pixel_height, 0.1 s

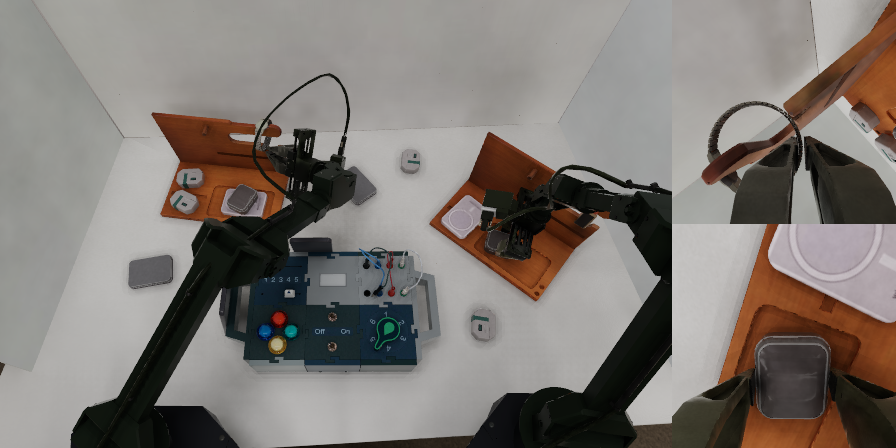R 340 837 385, -13 99 6, 37 -1 93, 51. L -162 748 564, -78 27 57, -18 77 -61, 3. Camera 871, -2 89 46, 100 2 0

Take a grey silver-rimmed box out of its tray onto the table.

R503242034500500500488 L267148137501500499497
